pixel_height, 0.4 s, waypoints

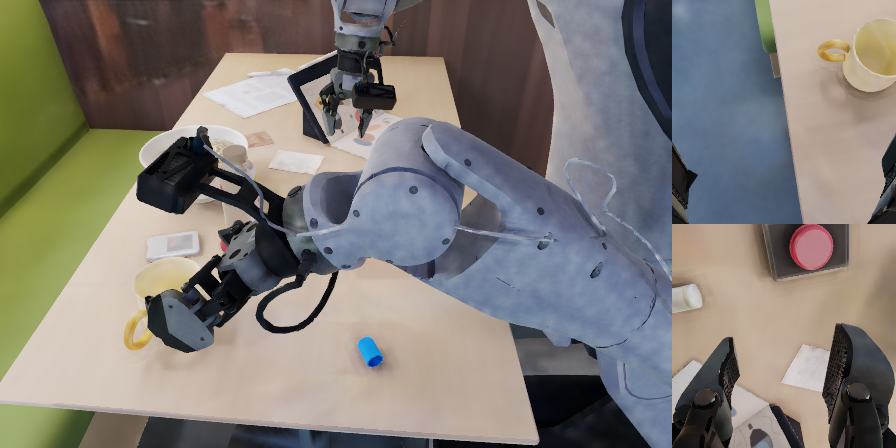R 15 444 867, -12 97 -20, -97 -15 -18, 55. L -142 351 370, -81 56 19, 24 1 97, 121. Camera 591, 0 60 80, 100 0 0

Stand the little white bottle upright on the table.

R360137131525453493499
